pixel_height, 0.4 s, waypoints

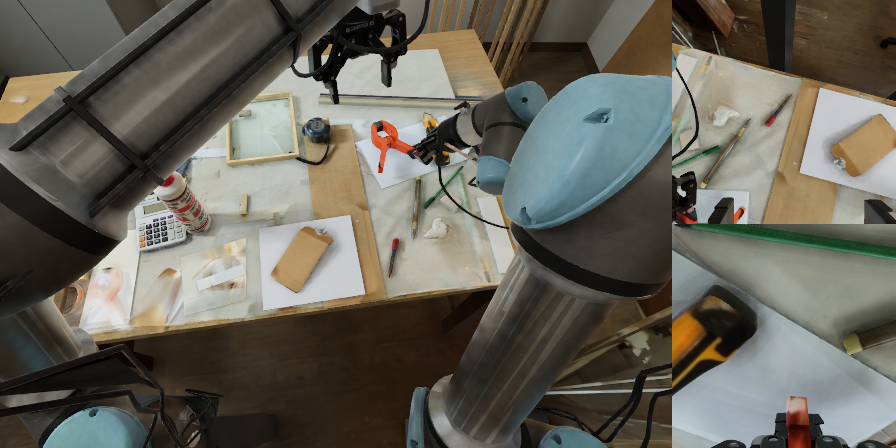R 184 716 577, -47 82 32, -57 0 -82, 14. L 32 412 450, 10 97 -24, -92 0 -39, 86. Camera 766, -2 89 46, 100 2 0

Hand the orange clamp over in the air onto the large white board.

R415152048500500500486 L308088293509509497501
